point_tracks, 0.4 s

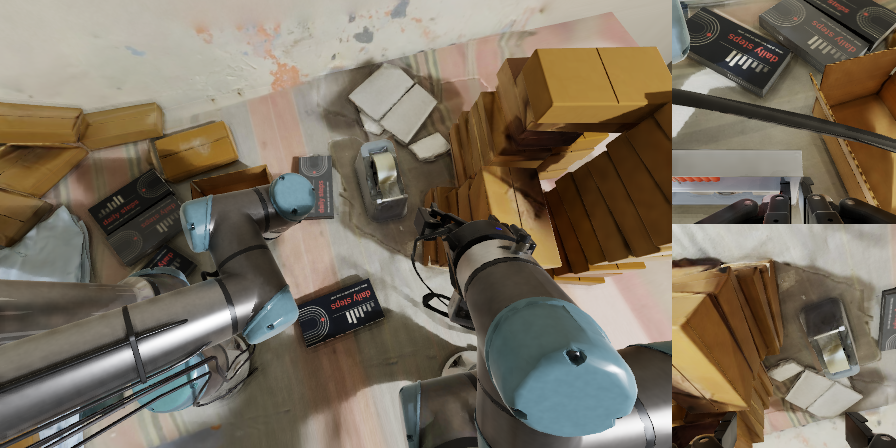R 202 -15 463, 19 -37 91, -97 -22 11, 87. L -218 40 703, -49 27 83, 3 -94 33, 10. Camera 761, -3 -37 -93
0: (480.2, 247.7, 0.354)
1: (494.2, 221.7, 0.457)
2: (427.1, 207.6, 0.469)
10: (260.8, 227.4, 0.603)
11: (248.3, 234.3, 0.708)
12: (246.7, 246.0, 0.698)

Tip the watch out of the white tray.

0: (480.1, 247.8, 0.354)
1: (494.1, 221.7, 0.457)
2: (427.1, 207.6, 0.469)
10: (285.3, 232.3, 0.631)
11: (258.1, 237.7, 0.717)
12: (257.2, 245.4, 0.710)
